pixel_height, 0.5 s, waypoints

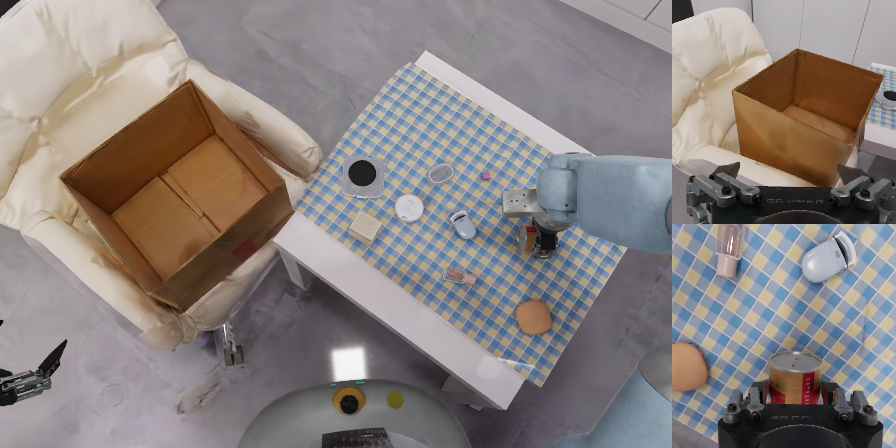R 389 1026 270, 18 98 -1, 4 0 100, 56. L -446 819 79, 24 59 77, 96 -2 -28, 104. Camera 1075, 0 96 28, 100 0 0

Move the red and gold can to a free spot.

R533244038500504500459
